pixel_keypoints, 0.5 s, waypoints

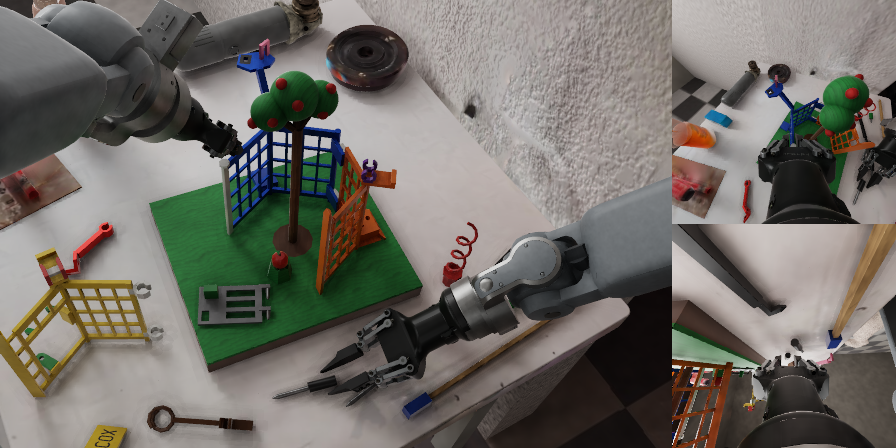R -4 199 882, -85 48 21, 32 79 -53, 28. L -128 -98 861, 27 12 95, 81 50 -30, 16. Camera 845, 8 -58 -81

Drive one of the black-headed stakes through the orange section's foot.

R577671500493722492498743509 L353346500410395499386372501
